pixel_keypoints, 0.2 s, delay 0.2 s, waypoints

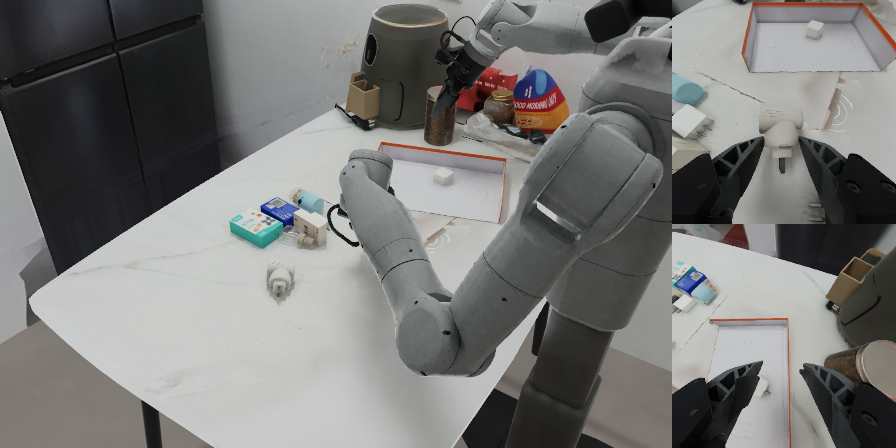R 245 -277 1477, -48 61 63, 29 -57 77, 52. L 91 18 1274, 16 33 93, 96 16 -23, 41. Camera 817, 0 -81 -59

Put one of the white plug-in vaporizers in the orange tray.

R632271500599339498604318502 L537471492554505495533499491
